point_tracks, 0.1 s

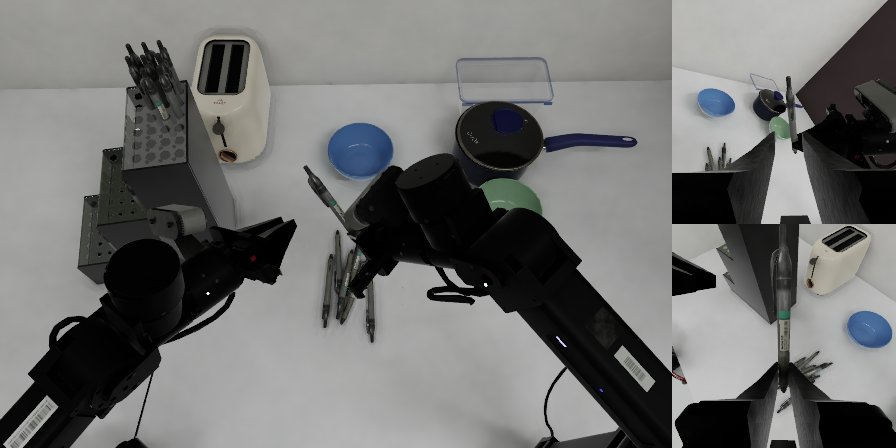R 28 13 670, -58 -4 81, 61 -68 40, 10. L -63 4 618, 69 -52 51, 64 10 -76, 25. Camera 902, -1 -44 -90
0: (425.3, 239.9, 0.573)
1: (350.8, 242.0, 0.664)
2: (364.5, 226.0, 0.676)
10: (198.8, 286.1, 0.557)
11: (293.4, 229.3, 0.600)
12: (272.1, 225.3, 0.635)

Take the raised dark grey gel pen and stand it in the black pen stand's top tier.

0: (425.5, 239.2, 0.571)
1: (351.4, 238.2, 0.662)
2: (360.6, 227.3, 0.671)
10: (208.8, 285.3, 0.562)
11: (301.8, 228.1, 0.604)
12: (280.3, 225.0, 0.640)
